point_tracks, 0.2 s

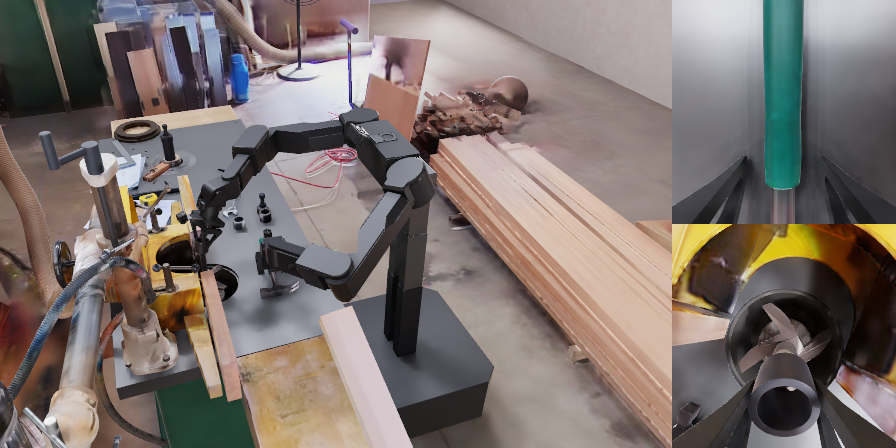R -417 59 1841, -29 90 32, -64 -43 64, 44. L -211 156 1959, -12 52 85, 97 -14 22, 57. Base. Camera 1249, 0 -83 -56
0: (210.5, 207.8, 1.803)
1: (207.3, 247.7, 1.820)
2: (197.1, 238.4, 1.862)
10: (273.1, 253.9, 1.858)
11: (283.6, 269.3, 1.968)
12: (260.7, 273.0, 1.951)
base: (0.000, 0.000, 0.000)

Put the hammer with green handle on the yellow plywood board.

0: (208.2, 210.5, 1.802)
1: (206.7, 250.0, 1.825)
2: (197.0, 241.0, 1.865)
10: (273.1, 253.9, 1.857)
11: (283.5, 269.3, 1.967)
12: (260.8, 273.0, 1.951)
